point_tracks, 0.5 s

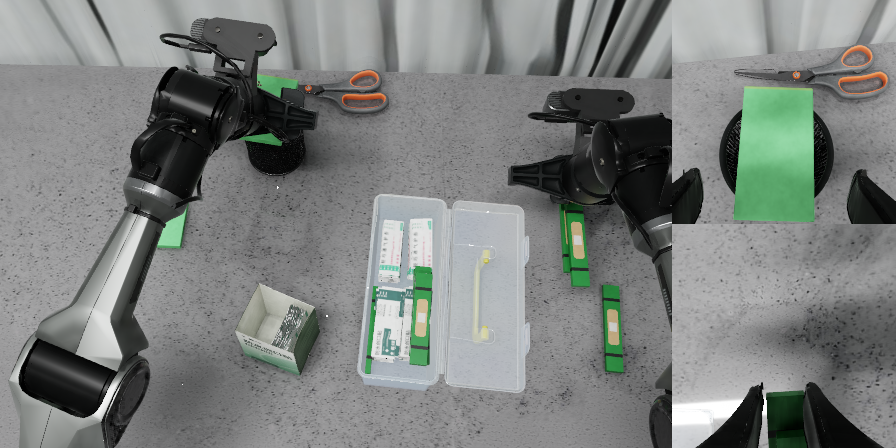R 284 -45 867, 5 9 99, 100 4 -6, 19. L -94 -146 855, 14 -25 96, 98 16 -11, 75. Camera 859, -2 -45 -89
0: (600.0, 171.0, 0.748)
1: (552.4, 186.9, 0.869)
2: (585.0, 188.2, 0.866)
10: (228.9, 111.9, 0.740)
11: (296.3, 107.9, 0.850)
12: (219.3, 97.0, 0.860)

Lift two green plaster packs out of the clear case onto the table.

0: (623.9, 151.9, 0.797)
1: (582.2, 169.0, 0.917)
2: (600.1, 169.5, 0.916)
10: (228.9, 111.9, 0.739)
11: (295.9, 107.8, 0.850)
12: (219.6, 97.0, 0.859)
